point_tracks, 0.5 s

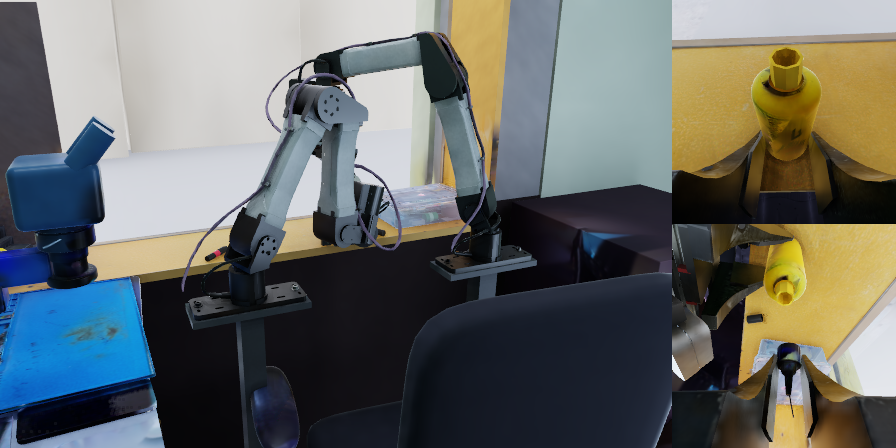R 13 -112 1353, -3 95 32, -61 -27 74, 20. L -11 16 1361, -36 -20 91, 93 -9 35, 41. Camera 474, -1 -95 -32
0: (343.7, 123.3, 1.314)
1: (347.2, 177.4, 1.338)
2: (336.5, 173.7, 1.367)
10: (351.2, 242.8, 1.252)
11: (343.3, 229.9, 1.372)
12: (318.7, 232.3, 1.350)

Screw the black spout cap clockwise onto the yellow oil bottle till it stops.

0: (331.1, 127.2, 1.297)
1: (334.4, 180.9, 1.327)
2: (329.2, 179.2, 1.343)
10: (350.6, 242.8, 1.250)
11: (334.6, 230.9, 1.363)
12: (326.5, 231.9, 1.356)
